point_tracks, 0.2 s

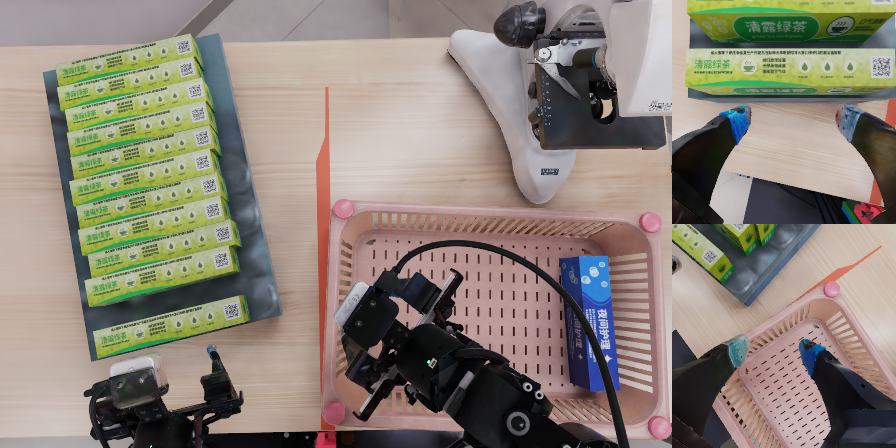R 31 94 523, -47 -24 85, 58 -81 10, 50. L -195 168 584, -16 -51 84, 97 -23 4, 79. Camera 714, 0 -13 -99
0: (434.3, 360.8, 0.421)
1: (345.9, 334.9, 0.520)
2: (381.7, 282.8, 0.526)
10: (163.8, 448.3, 0.483)
11: (217.7, 349.7, 0.586)
12: (138.9, 369.4, 0.582)

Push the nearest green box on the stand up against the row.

0: (433.4, 362.1, 0.423)
1: (345.1, 337.0, 0.521)
2: (381.0, 284.4, 0.528)
10: (164.0, 447.9, 0.483)
11: (218.3, 349.3, 0.586)
12: (138.6, 369.2, 0.582)
